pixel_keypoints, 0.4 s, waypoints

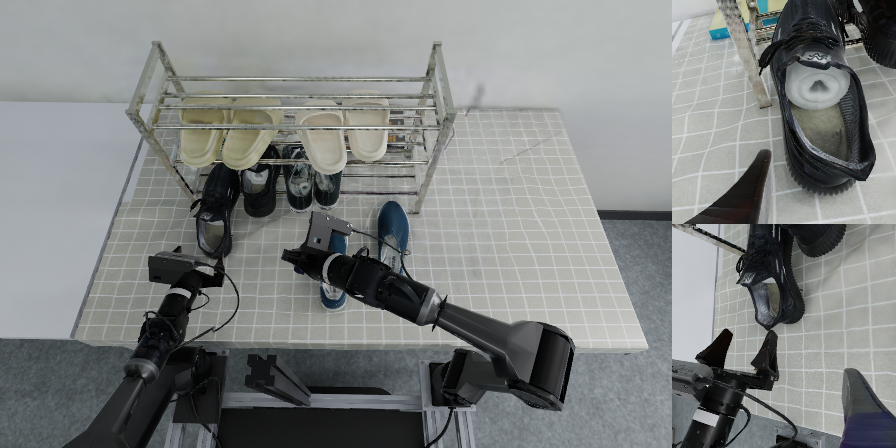R -70 65 724, -55 -9 83, 79 27 55, 23. L -325 74 860, 0 -60 80, 98 17 12, 92. Camera 930, 0 -48 -88

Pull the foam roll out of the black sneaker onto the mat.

R498565500457546502473552498 L351600531391548525342543532
